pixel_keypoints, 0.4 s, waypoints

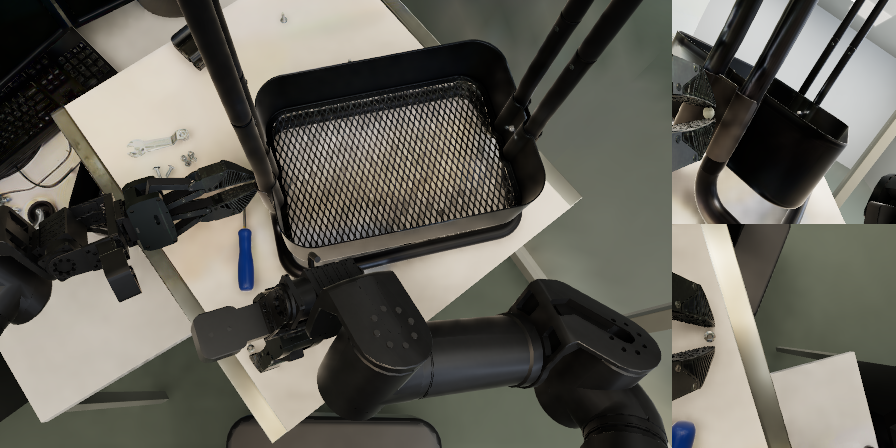R -117 173 775, -42 41 81, -36 -90 27, 20. L -116 -60 754, 92 -33 23, 11 76 64, 12. Camera 806, 0 -29 -96

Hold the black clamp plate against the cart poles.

R447649504423700504415665503 L332483508417442497415430502
